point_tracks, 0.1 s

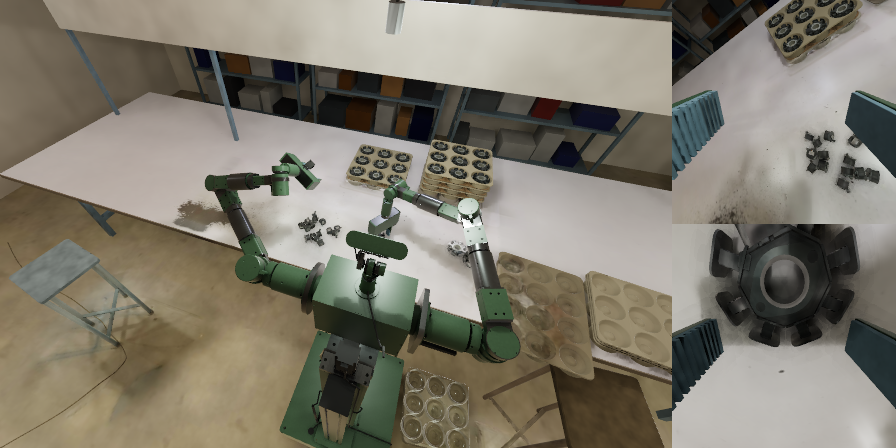R 218 65 1374, -1 66 75, 80 -44 40, 86. L -104 -213 1184, 27 -12 95, 68 73 -10, 86. Camera 1101, 1 -67 -75
0: (384.2, 220.8, 1.284)
1: (372.7, 242.6, 1.353)
2: (388.9, 232.5, 1.395)
10: (299.7, 171.6, 1.069)
11: (319.6, 182.1, 1.178)
12: (302.6, 164.2, 1.189)

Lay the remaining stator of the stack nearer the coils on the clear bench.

0: (384.7, 219.4, 1.275)
1: (373.1, 241.3, 1.344)
2: (389.4, 231.2, 1.386)
10: (299.7, 171.5, 1.069)
11: (319.6, 182.1, 1.178)
12: (302.6, 164.2, 1.189)
